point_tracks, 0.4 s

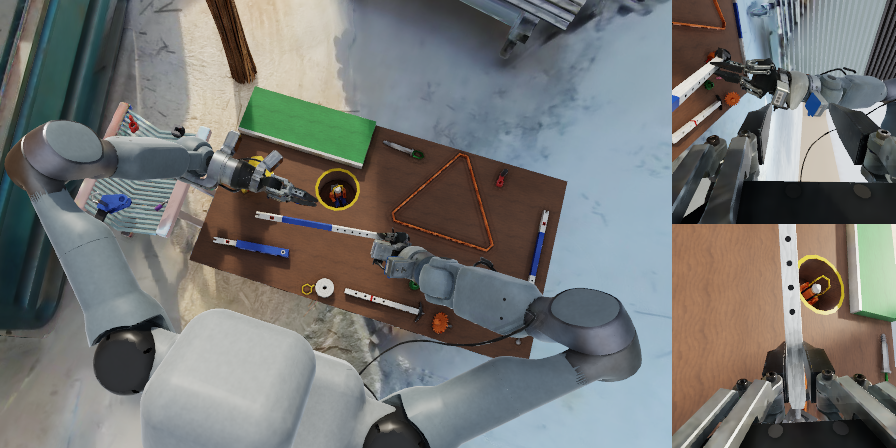R 113 34 1288, -38 -30 88, 19 -95 -24, 14. L -54 -52 1129, 94 35 5, 11 -16 -98, 50. Camera 1541, 0 -24 -97
0: (400.7, 252.7, 1.183)
1: (377.1, 242.7, 1.292)
2: (379.8, 230.7, 1.284)
10: (264.0, 183.8, 1.123)
11: (313.6, 198.7, 1.095)
12: (311.8, 204.7, 1.163)

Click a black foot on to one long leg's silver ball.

0: (407.4, 241.1, 1.215)
1: (385.6, 238.5, 1.328)
2: (387.4, 231.4, 1.327)
10: (263.9, 183.6, 1.123)
11: (313.6, 198.5, 1.094)
12: (311.7, 204.6, 1.163)
